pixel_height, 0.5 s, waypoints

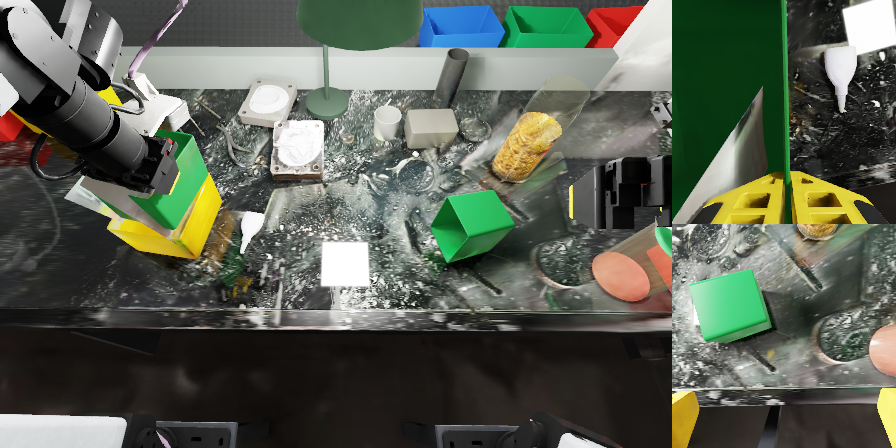R 320 293 194, 0 88 47, 100 1 -1, 94. L -246 359 274, 2 98 22, 97 4 -25, 2. Camera 553, 0 87 50, 100 0 0

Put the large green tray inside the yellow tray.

R628204260500500500501 L150179193503490499498
